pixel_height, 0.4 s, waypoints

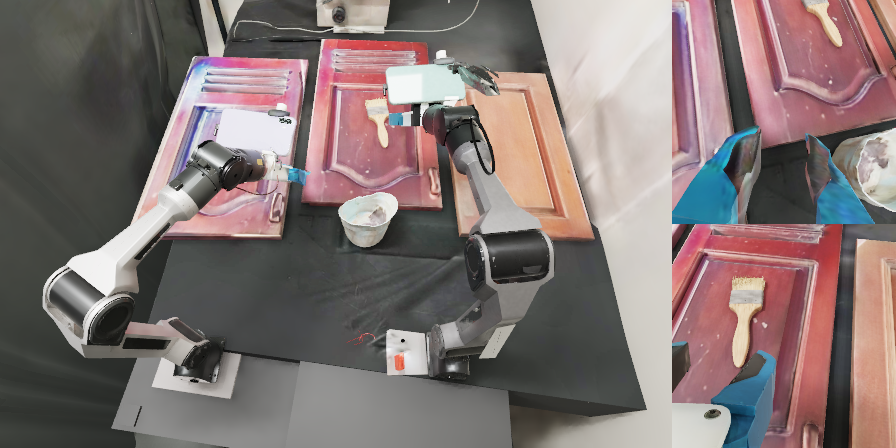R 169 693 670, -5 68 73, 100 0 7, 58. L -91 714 532, 33 76 55, 94 -20 -29, 29. Camera 883, -1 88 48, 100 1 0

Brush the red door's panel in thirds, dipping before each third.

R408122185499500499501 L299172168500500500501
